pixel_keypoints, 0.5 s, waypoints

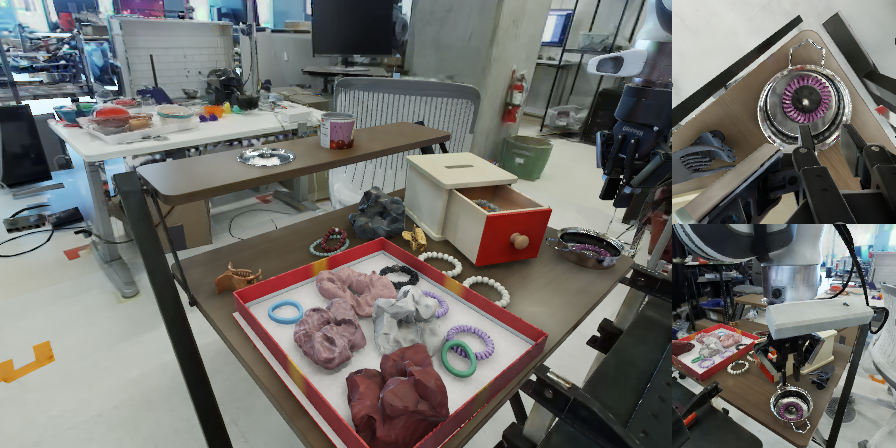R 434 -43 604, -3 89 45, 7 46 -89, 27. Camera 336, 4 -89 -46

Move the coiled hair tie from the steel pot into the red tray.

R791382558754481547773498558
